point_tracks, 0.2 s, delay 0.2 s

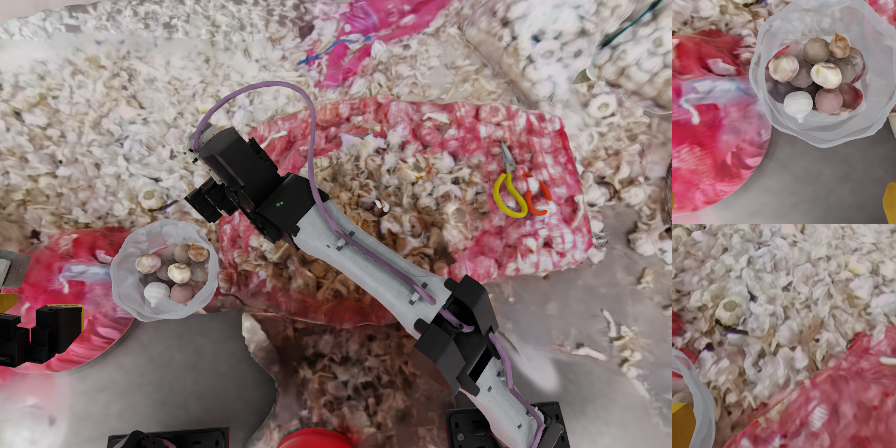R -201 -86 637, -60 -28 75, 66 -71 26, 94. L -409 115 504, 8 -16 98, 99 14 -6, 94. Camera 789, 0 -34 -94
0: (250.0, 189.4, 0.547)
1: (196.3, 197.1, 0.622)
2: (244.5, 153.5, 0.652)
10: (-58.6, 350.4, 0.386)
11: (79.7, 313.1, 0.501)
12: (2.1, 300.8, 0.507)

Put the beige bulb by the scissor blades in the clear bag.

done
